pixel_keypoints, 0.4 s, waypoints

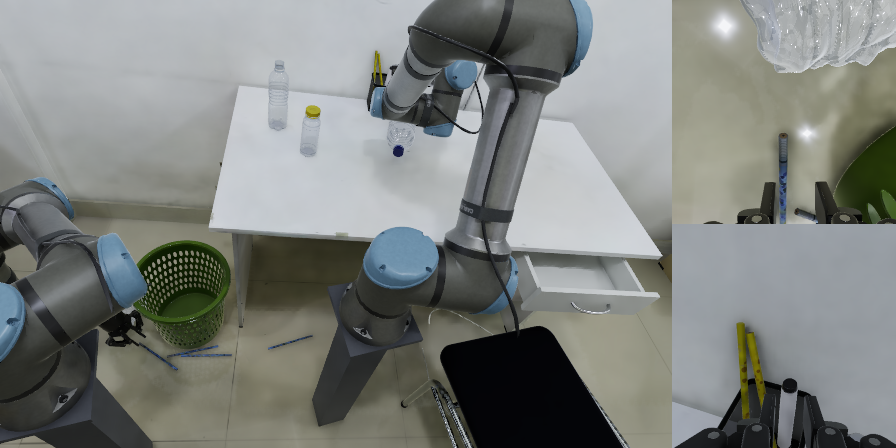R 193 -471 1215, -34 -39 86, 94 -15 30, 22. L -691 403 1407, 35 67 65, 49 -72 48, 29. Camera 1478, 15 -64 -76

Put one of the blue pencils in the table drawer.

R583272500556269499570268501 L280647500308667498300680502
